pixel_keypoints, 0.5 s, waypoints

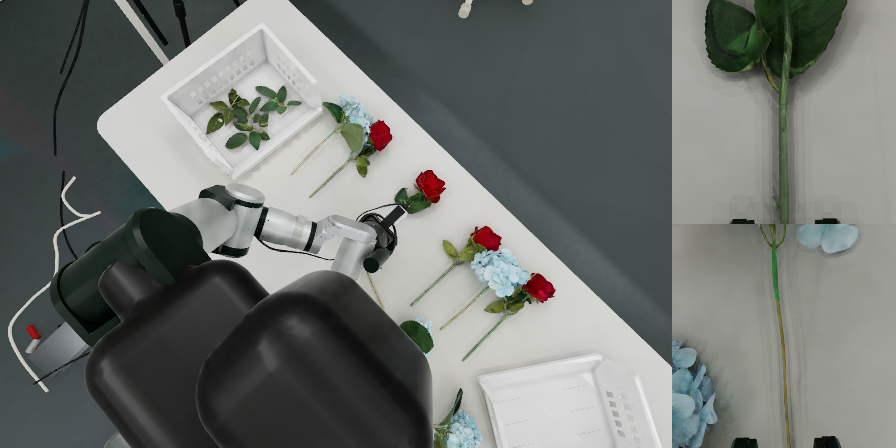R 108 460 867, 42 9 90, -43 90 11, 23. L 127 18 1029, 37 -17 91, 68 72 -15, 23. Camera 1056, 0 -18 -98

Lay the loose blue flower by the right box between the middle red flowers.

R541801596561762585552786585 L517514458538523462530497463
